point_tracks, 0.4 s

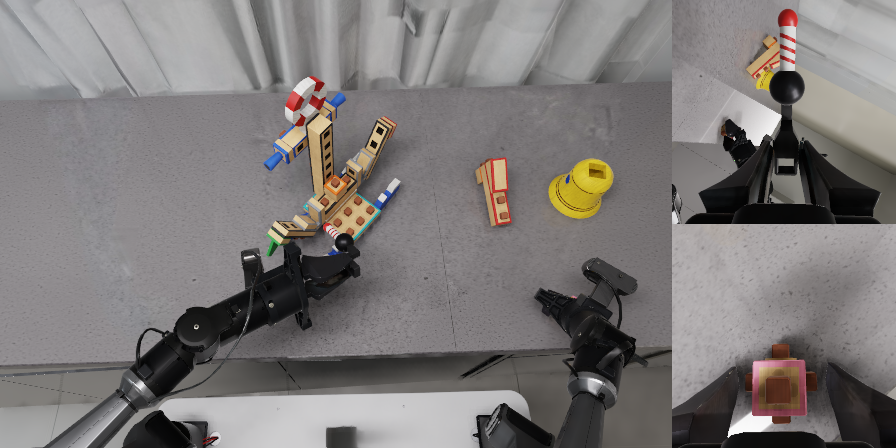R 438 163 874, 31 -1 95, 81 53 -26, 71. L 12 66 716, 84 -37 40, -7 -80 -59, 20. Camera 888, -2 -42 -91
0: (583.4, 325.2, 0.760)
1: (548.0, 297.8, 0.886)
2: (594.0, 325.9, 0.862)
10: (274.0, 301.4, 0.668)
11: (343.2, 257.1, 0.704)
12: (344.8, 276.7, 0.728)

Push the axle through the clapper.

0: (582.8, 325.3, 0.760)
1: (557.9, 304.1, 0.881)
2: (583.2, 319.8, 0.868)
10: (274.0, 301.4, 0.668)
11: (343.6, 262.2, 0.710)
12: (344.4, 271.9, 0.722)
